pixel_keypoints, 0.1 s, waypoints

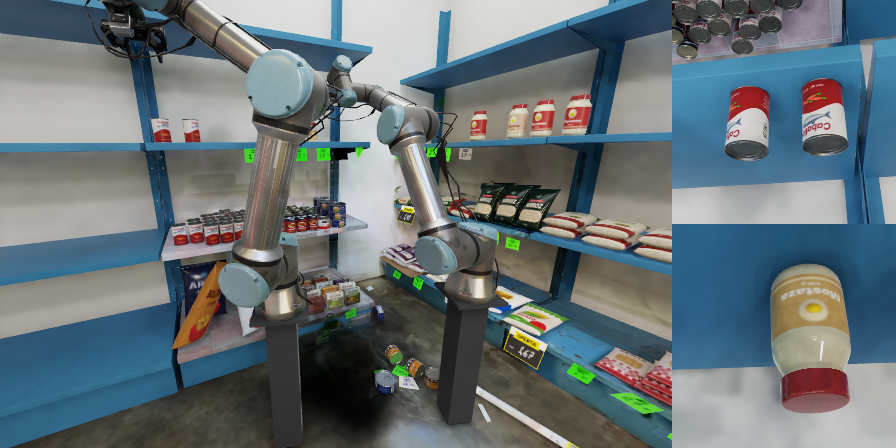R -94 -568 1420, -41 29 87, -89 9 -45, 63. L -547 -480 811, -24 30 92, -96 9 -28, 66. Camera 794, -1 -97 -26

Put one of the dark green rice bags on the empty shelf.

R496293482496322486476318480 L294192500293251498331255502
